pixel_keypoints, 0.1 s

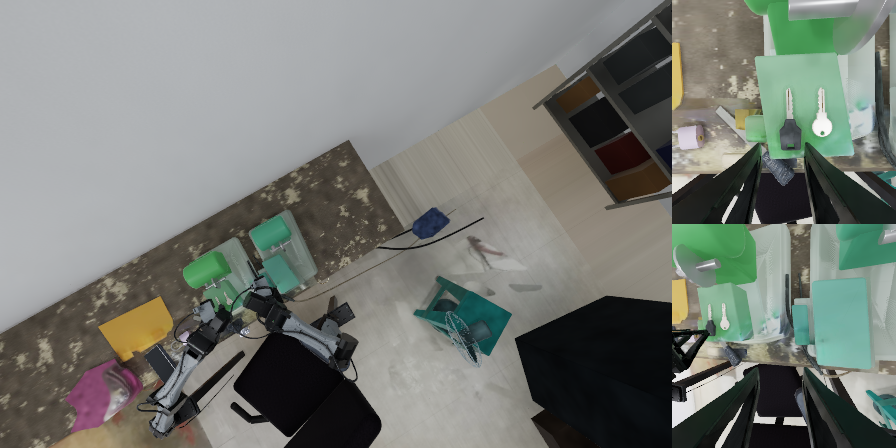R -287 290 1182, -40 -4 92, 83 -44 34, 46. L -492 374 1234, -24 -21 95, 87 -48 11, 45. Camera 1419, 0 -14 -99

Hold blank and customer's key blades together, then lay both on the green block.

R435621500420615498437600502 L371666471384631472368646473
